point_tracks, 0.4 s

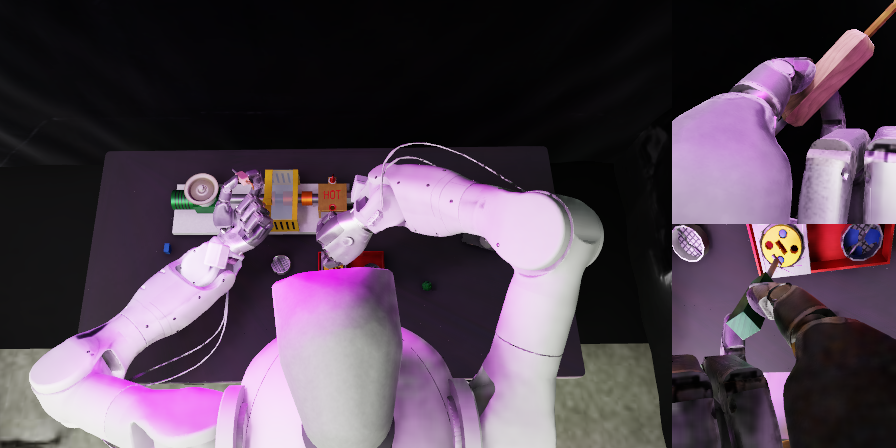R -6 49 1130, -29 6 95, 79 -54 28, 12, tips -45 -84 196, -44 -104 196, -28 -77 98, -6 -78 91, 12 -85 82. L -182 -92 1019, 4 -70 -71, 92 -25 29, 12, tips -43 86 192, -44 108 193, -26 79 99, -6 81 93, 13 87 83. Camera 1262, 0 -35 -94
0: (351.4, 245.8, 1.016)
1: (327.2, 251.2, 1.125)
2: (339.2, 242.9, 1.134)
3: (-0.045, -0.084, 0.196)
4: (-0.044, -0.104, 0.196)
5: (-0.028, -0.077, 0.098)
6: (-0.006, -0.078, 0.091)
7: (0.012, -0.085, 0.082)
10: (246.6, 220.0, 1.105)
11: (249.7, 174.4, 1.024)
12: (233.3, 178.0, 1.014)
13: (-0.043, 0.086, 0.192)
14: (-0.044, 0.108, 0.193)
15: (-0.026, 0.079, 0.099)
16: (-0.006, 0.081, 0.093)
17: (0.013, 0.087, 0.083)

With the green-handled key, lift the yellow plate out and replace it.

0: (371.0, 243.3, 1.021)
1: (344.5, 247.2, 1.130)
2: (352.7, 244.1, 1.137)
3: (-0.045, -0.083, 0.197)
4: (-0.044, -0.103, 0.196)
10: (246.6, 220.1, 1.105)
11: (246.6, 175.1, 1.022)
12: (236.5, 177.4, 1.016)
13: (-0.043, 0.086, 0.193)
14: (-0.044, 0.107, 0.193)
